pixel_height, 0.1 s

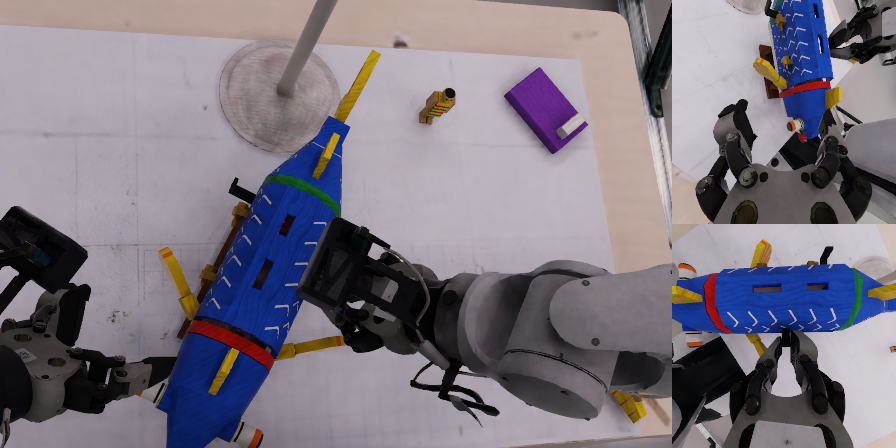R 188 714 148, -56 79 26, 40 -2 91, 11. L 7 697 95, 71 59 39, 70 -52 -49, 90. Camera 852, 26 92 28, 96 -27 0

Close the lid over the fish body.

R325293133500500500496 L125338155500500500501
